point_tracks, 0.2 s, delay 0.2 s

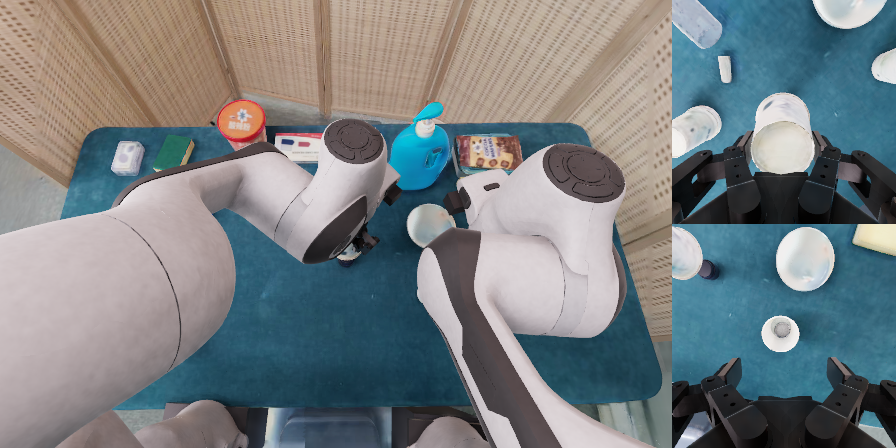R 221 71 625, 0 36 93, 96 -26 9, 85. L 20 22 717, 0 36 93, 70 67 -25, 56. Camera 849, 0 -37 -93
0: (490.8, 243.4, 0.514)
1: (435.0, 273.2, 0.620)
2: (491.3, 257.0, 0.630)
10: (348.0, 211.4, 0.605)
11: (359.6, 248.3, 0.707)
12: (332.6, 222.5, 0.726)

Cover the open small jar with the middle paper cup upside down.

0: (491.0, 243.4, 0.513)
1: (435.2, 273.2, 0.620)
2: (491.5, 257.0, 0.630)
10: (347.4, 218.7, 0.621)
11: (359.5, 253.9, 0.723)
12: (332.6, 229.0, 0.742)
